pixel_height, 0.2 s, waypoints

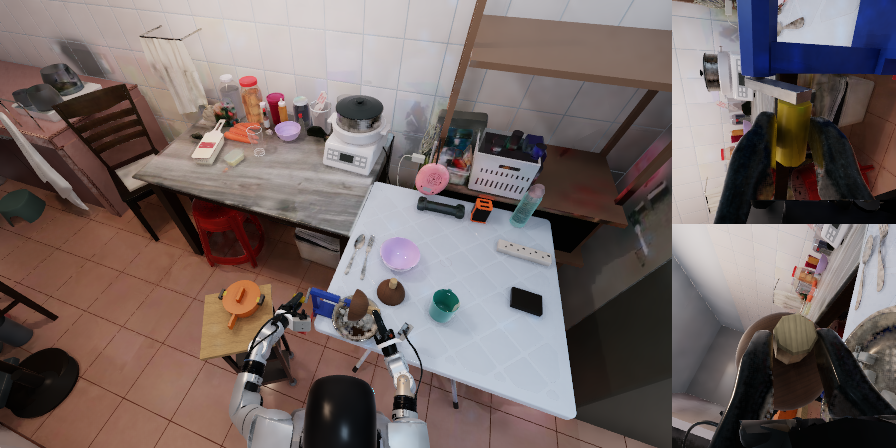R 107 916 411, -34 -23 91, 15 94 29, 25. L -134 937 474, 44 30 84, -9 95 -29, 20. Camera 1034, -1 76 65, 100 2 0

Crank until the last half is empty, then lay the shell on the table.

R372313118500496501475 L308294084495504501480
